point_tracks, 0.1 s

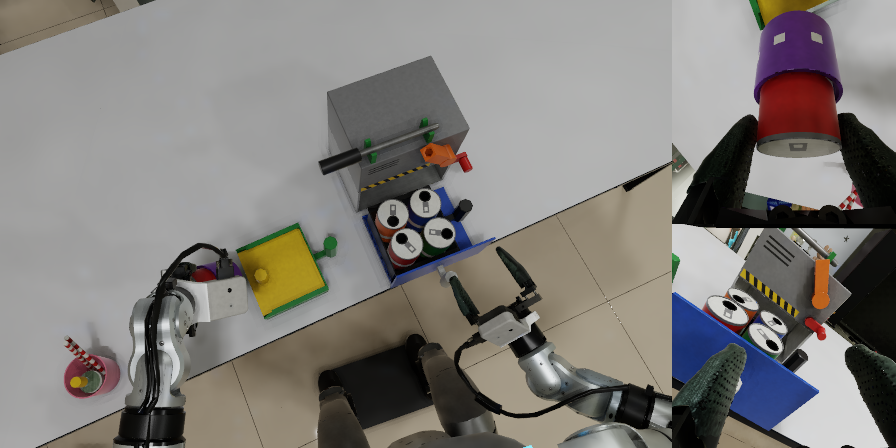R 213 67 736, -49 -82 29, 69 -57 -44, 74. L -211 96 714, -12 -9 99, 7 99 10, 52. Camera 869, 0 -29 -96
0: (526.7, 340.5, 0.701)
1: (453.5, 285.0, 0.757)
2: (504.9, 251.9, 0.716)
10: (173.2, 312.6, 0.595)
11: (192.6, 314.4, 0.718)
12: (187.8, 265.5, 0.710)

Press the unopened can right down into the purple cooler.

0: (532.4, 341.3, 0.703)
1: (455.4, 290.7, 0.760)
2: (505.4, 254.1, 0.727)
10: (161.2, 315.4, 0.604)
11: (172.2, 304.5, 0.722)
12: (171.9, 283.4, 0.720)
